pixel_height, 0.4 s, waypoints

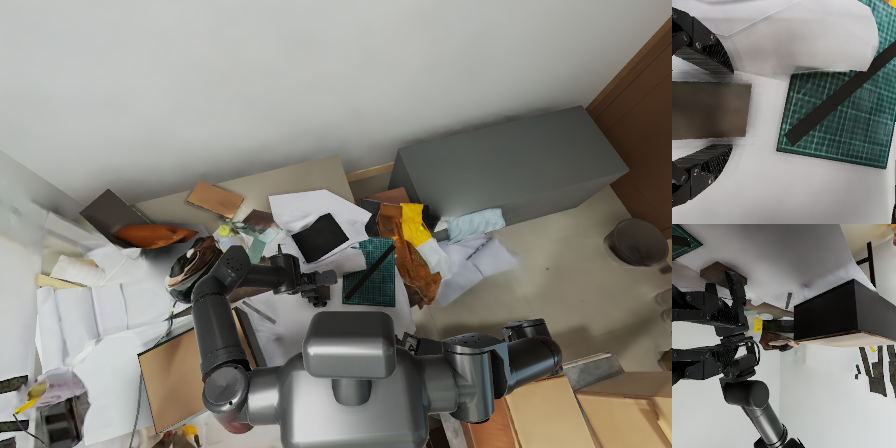R 39 1188 141, -92 17 36, -15 -99 6, 22. L -67 1373 308, 34 94 6, 16 1 -99, 86. Camera 1394, -1 91 41, 100 1 0

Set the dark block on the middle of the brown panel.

R350328206500500500499 L323292014499500500497
